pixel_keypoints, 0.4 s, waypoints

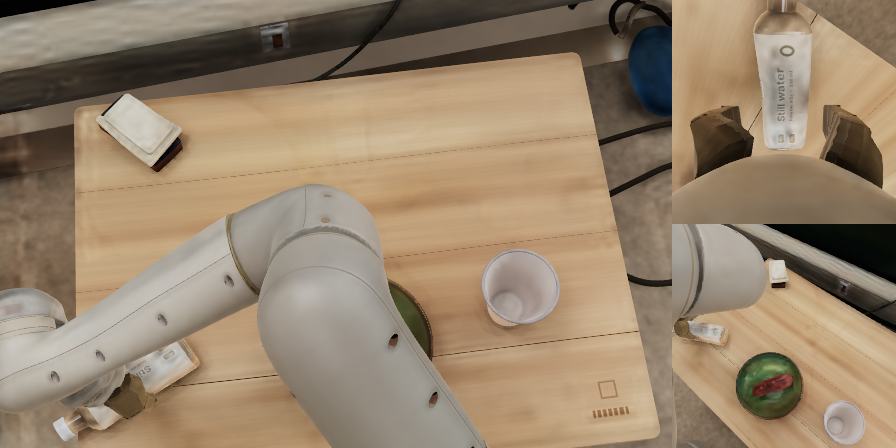R -280 197 1255, 17 24 96, -58 -76 29, 103. Camera 1334, 0 -35 -94

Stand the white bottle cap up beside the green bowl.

R243719502307789501257674502
